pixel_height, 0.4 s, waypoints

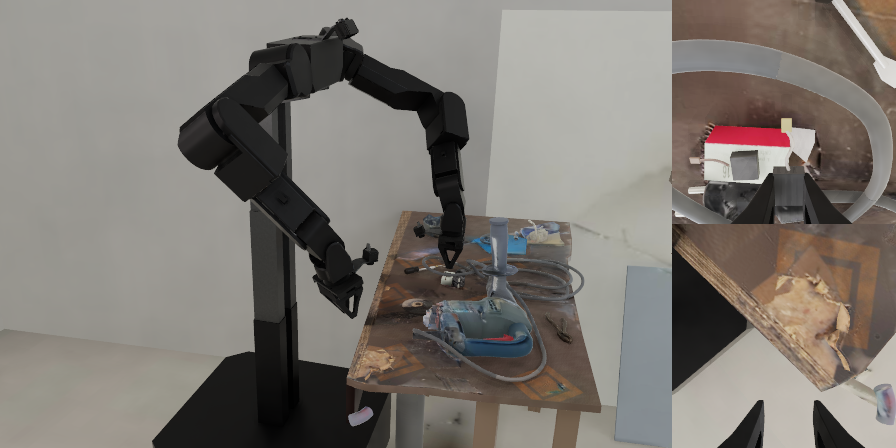R 27 661 1275, 29 94 19, 55 0 -84, 27. L 318 748 1726, -2 100 -1, 25 1 97, 15. Base. Camera 792, 0 34 94, 100 0 0

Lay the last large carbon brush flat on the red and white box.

R349310131500500500502 L451267037499501500495 B500500500
